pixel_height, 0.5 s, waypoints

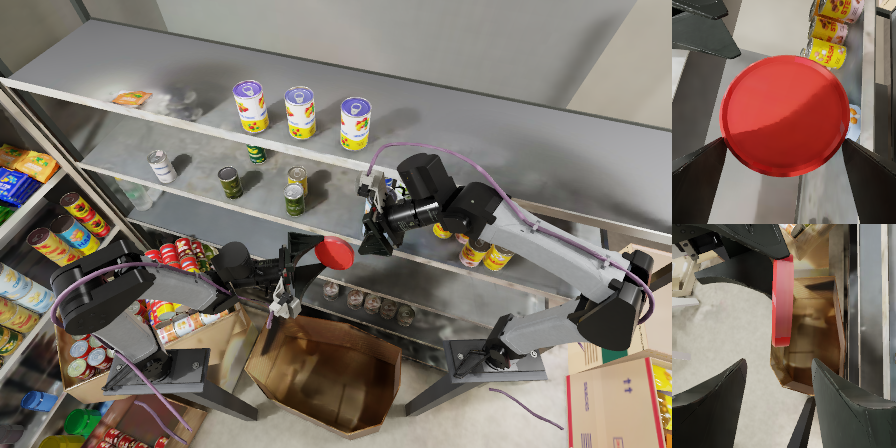R 63 638 381, -79 60 12, 29 20 94, 48. L -33 708 386, 99 -2 12, 5 96 -26, 86. Camera 1199, 0 83 55, 100 0 0

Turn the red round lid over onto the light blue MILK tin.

R354245538498502498499 L321254496501500499494
